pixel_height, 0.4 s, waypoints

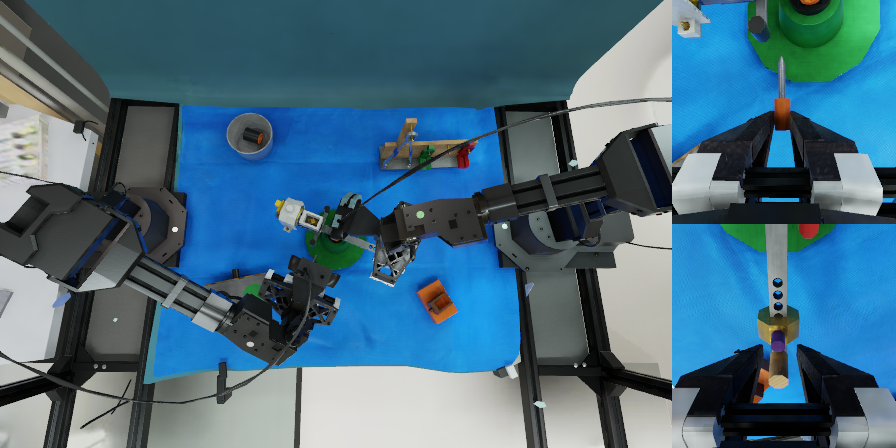R 128 656 98, 8 100 -3, 38 0 93, 28. L -51 696 49, 12 80 58, 91 14 -38, 12. Camera 772, 2 97 23, 100 -2 0

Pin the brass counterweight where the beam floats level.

R391251117499500500501 L307276076500500500492
